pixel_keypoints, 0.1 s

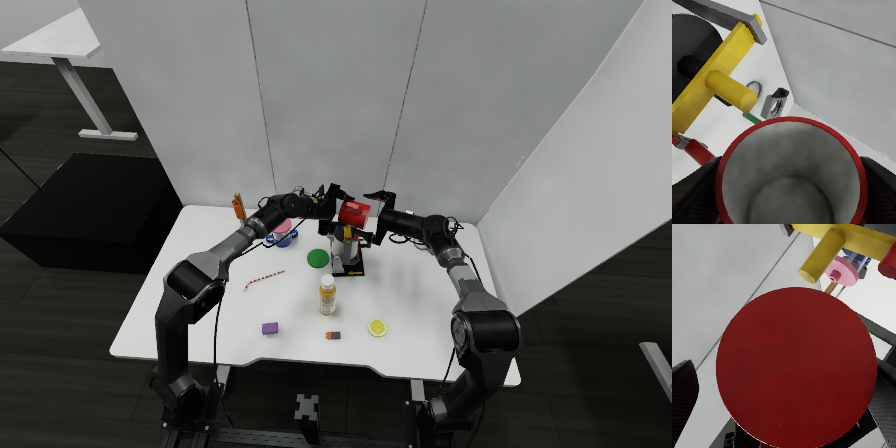R 78 -29 849, -71 -23 66, -31 95 -1, 91. L 27 -37 869, 69 2 73, 26 -94 -22, 72. Camera 938, 3 -63 -77

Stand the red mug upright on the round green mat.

R564499503534456503521516502 L479477497513461499506498495
